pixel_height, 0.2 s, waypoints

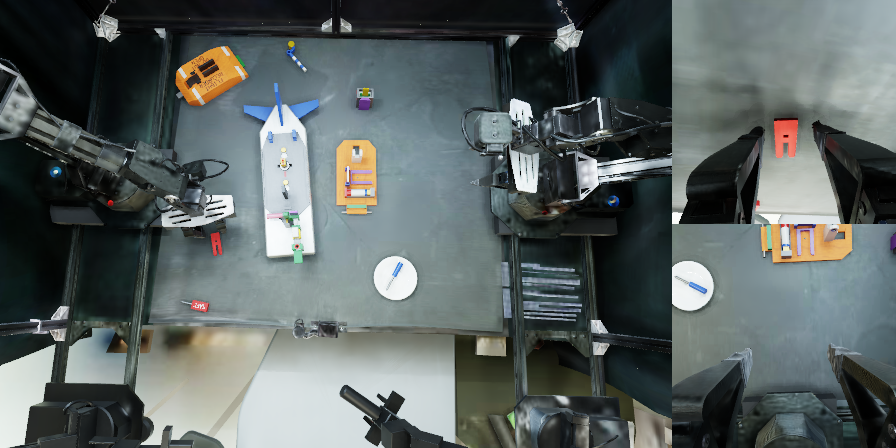R 254 708 238, -48 88 0, 2 1 100, 60. L -286 940 152, 4 98 -19, 98 0 21, 38. Camera 963, 0 98 18, 100 0 0

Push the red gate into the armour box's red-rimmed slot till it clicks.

R477165254501500500500 L213233015500501500501
